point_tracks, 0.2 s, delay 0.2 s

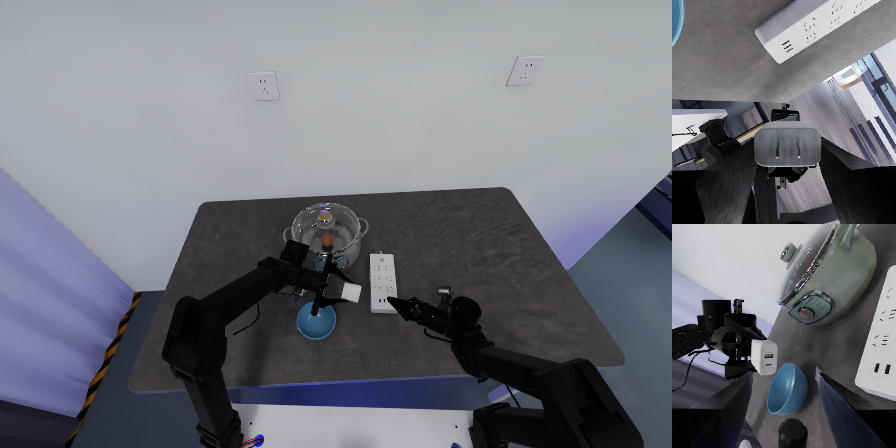R 156 209 774, -83 -29 48, 40 30 87, 57. L 33 188 794, 92 32 23, 27 -93 24, 47. Camera 869, -3 -67 -74
0: (437.3, 321.0, 0.716)
1: (390.0, 299.9, 0.740)
2: (396.4, 301.7, 0.807)
10: (307.2, 279.2, 0.766)
11: (350.8, 279.3, 0.802)
12: (344.5, 303.2, 0.786)

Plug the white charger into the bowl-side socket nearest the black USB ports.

0: (431.5, 316.4, 0.725)
1: (384.8, 297.3, 0.739)
2: (389.0, 299.5, 0.807)
10: (309.6, 280.3, 0.775)
11: (352.4, 284.2, 0.795)
12: (351.1, 292.5, 0.789)
